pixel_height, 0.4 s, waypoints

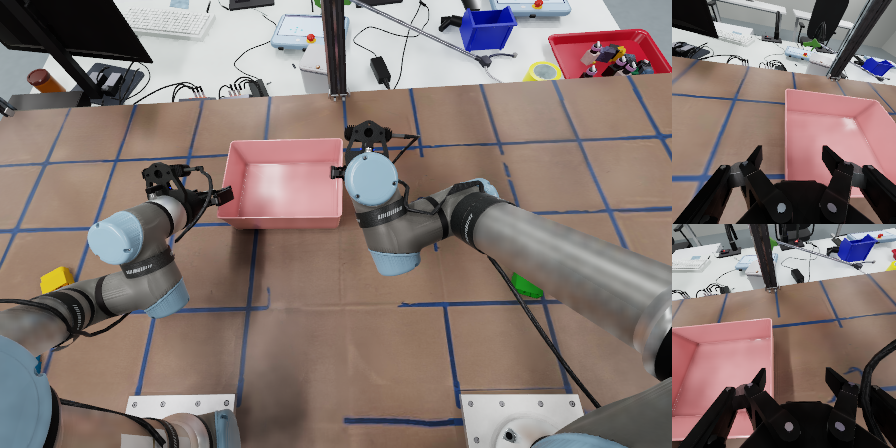R 25 642 426, -2 82 58, 100 7 -7, 87. L -340 663 400, 12 70 70, 99 -15 -1, 88. Camera 802, -5 91 41, 100 5 0

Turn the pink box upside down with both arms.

R340190139520497508500
